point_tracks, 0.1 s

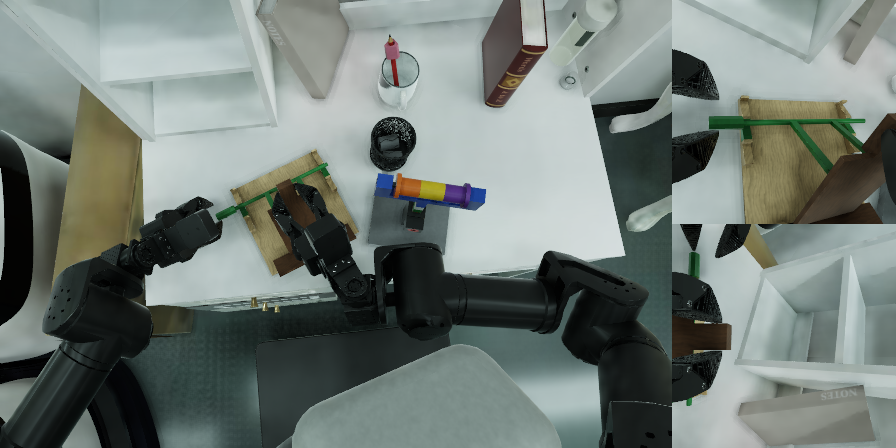R -84 -55 854, -47 -67 58, 86 -49 13, 28. L -239 -18 939, 32 -32 89, 43 89 16, 30. Camera 1003, 0 -20 -98
0: (319.0, 239.7, 0.785)
1: (276.7, 199.6, 0.851)
2: (300.6, 186.4, 0.857)
10: (175.4, 235.8, 0.831)
11: (219.3, 226.4, 0.943)
12: (207.2, 203.4, 0.935)

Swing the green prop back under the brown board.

0: (318.2, 240.2, 0.784)
1: (277.3, 199.4, 0.851)
2: (297.9, 188.0, 0.856)
10: (173.3, 236.4, 0.827)
11: (217.6, 227.1, 0.938)
12: (205.5, 204.0, 0.930)
